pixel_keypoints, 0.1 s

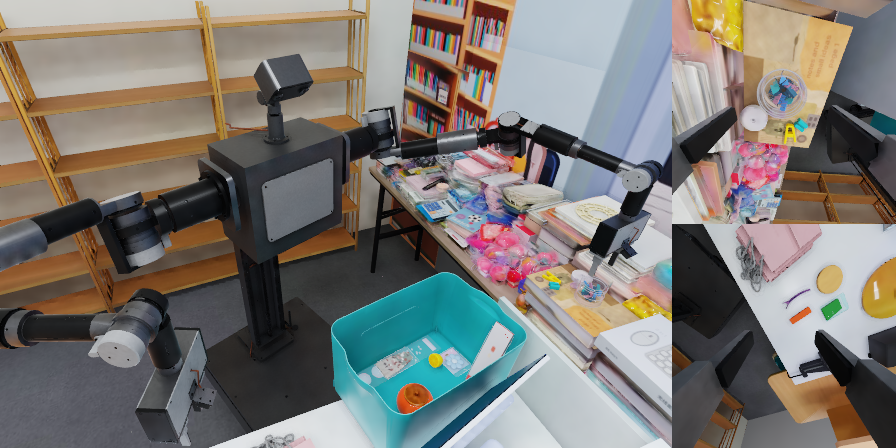R -257 352 717, 0 82 57, -4 57 -82, 54. L 734 117 1113, 0 82 57, -87 28 -41, 81. Base. Camera 997, 0 -83 -56

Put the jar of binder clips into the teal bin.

R342735500363768497349825503 L781518506751579504775561506
